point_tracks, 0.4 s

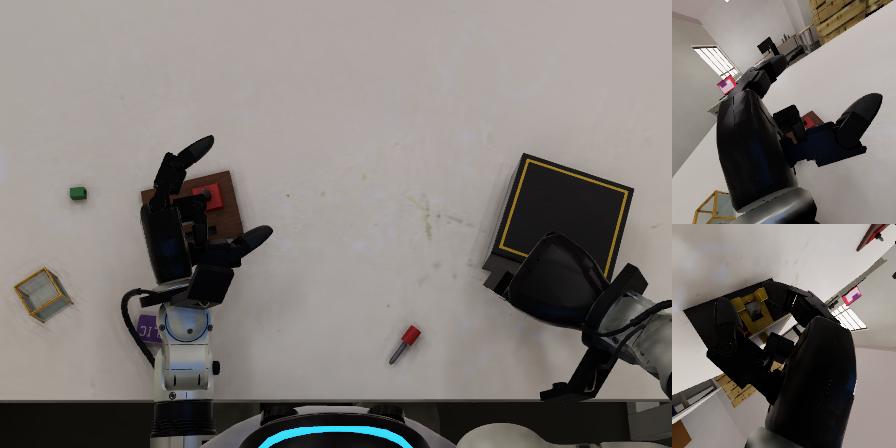R 222 86 849, 16 14 98, -91 -36 20, 37, tips 4 63 132, 1 110 128, -40 44 61. L -106 -40 824, 80 -56 21, 52 83 22, 94, tips -11 -29 130, -12 -142 133, -41 -42 56. Camera 874, -1 -34 -94
0: (549.2, 296.7, 0.731)
1: (562.5, 312.1, 0.843)
2: (512.6, 292.1, 0.854)
3: (0.004, 0.063, 0.132)
4: (0.001, 0.110, 0.128)
5: (-0.040, 0.044, 0.061)
10: (140.6, 250.3, 0.799)
11: (265.4, 230.9, 0.836)
12: (207.1, 141.6, 0.811)
13: (-0.011, -0.029, 0.130)
14: (-0.012, -0.142, 0.133)
15: (-0.041, -0.042, 0.056)

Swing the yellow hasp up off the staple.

0: (549.3, 297.4, 0.731)
1: (562.0, 313.6, 0.843)
2: (511.8, 293.4, 0.854)
